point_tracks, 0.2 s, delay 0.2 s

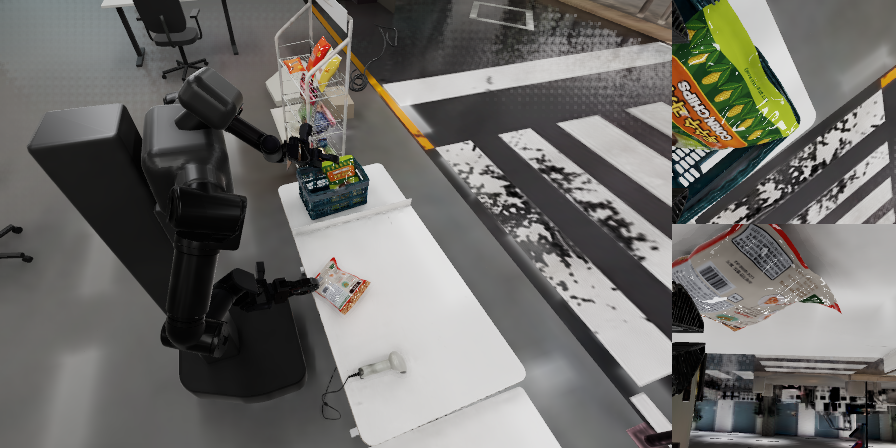R -78 224 1162, 90 -8 43, 25 -72 -65, 7. L -20 -276 1461, 61 11 78, 79 -5 -61, 95. Camera 1139, 0 -65 -76
0: (283.2, 290.3, 1.110)
1: (314.1, 286.9, 1.170)
2: (315.6, 282.6, 1.153)
10: (314.4, 157.3, 1.368)
11: (341.6, 162.4, 1.426)
12: (322.2, 166.5, 1.497)

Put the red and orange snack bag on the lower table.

0: (298.8, 281.2, 1.108)
1: (324.7, 282.4, 1.188)
2: (327.9, 278.0, 1.175)
10: (314.4, 157.3, 1.367)
11: (341.6, 162.4, 1.426)
12: (322.2, 166.4, 1.497)
